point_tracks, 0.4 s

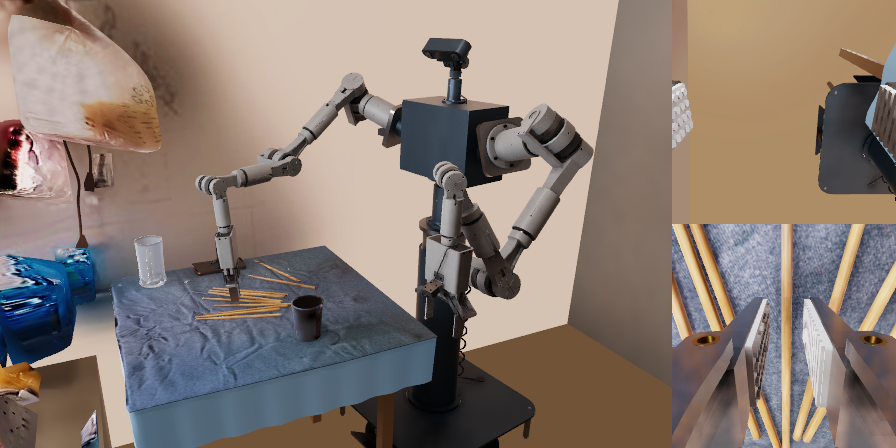R -293 204 1639, 8 94 34, -3 -34 94, 18. L 230 223 1222, -1 94 35, -56 -29 78, 81. Camera 794, 0 -94 -34
0: (229.1, 256.3, 1.598)
1: (234.2, 297.2, 1.622)
2: (235.9, 291.3, 1.657)
10: (446.6, 276.8, 1.180)
11: (426.4, 317.2, 1.261)
12: (459.2, 337.5, 1.183)

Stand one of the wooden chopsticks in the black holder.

0: (229.6, 262.3, 1.605)
1: (234.7, 303.0, 1.628)
2: (236.4, 296.8, 1.664)
